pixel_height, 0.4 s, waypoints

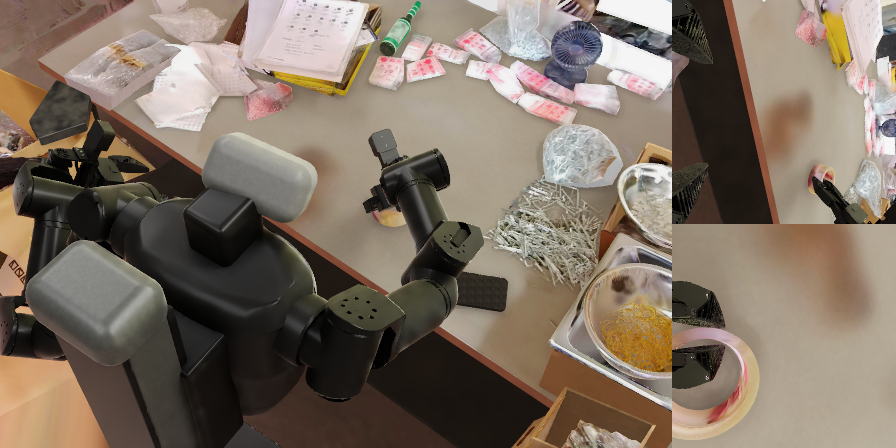R 92 1485 1278, -22 85 48, 91 0 42, 16. L -379 1355 1226, 70 58 42, 53 -1 -85, 92. Camera 1517, 0 77 64, 100 0 0

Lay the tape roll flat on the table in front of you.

R375207028500500500529
